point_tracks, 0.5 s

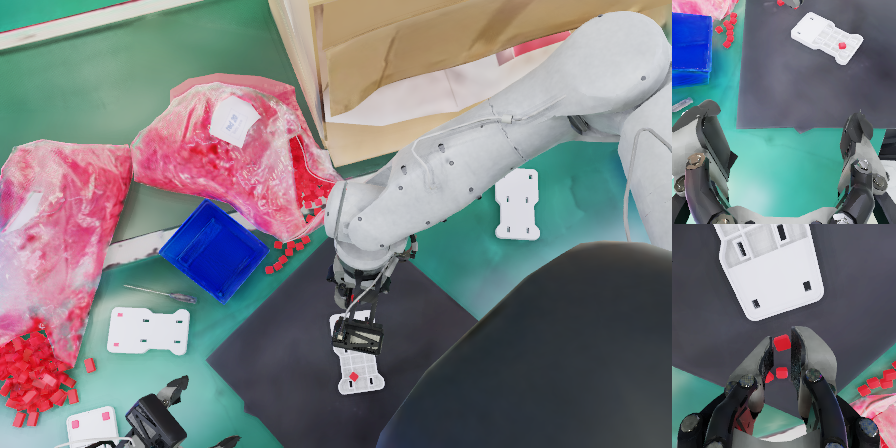R 31 114 991, -4 52 85, -98 -18 6, 14. L -172 254 862, 64 -48 60, 70 69 -20, 91. Camera 1024, 0 -28 -96
0: (361.8, 260.4, 0.888)
1: (366.5, 298.5, 0.990)
2: (345.1, 294.4, 0.992)
10: (136.8, 473.1, 0.791)
11: (237.1, 440.9, 0.851)
12: (183.2, 380.0, 0.873)

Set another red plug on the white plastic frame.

0: (378.7, 320.5, 0.867)
1: (374.2, 352.3, 0.969)
2: (361.7, 348.3, 0.971)
10: (136.9, 473.0, 0.791)
11: (237.3, 440.9, 0.851)
12: (183.2, 379.8, 0.873)
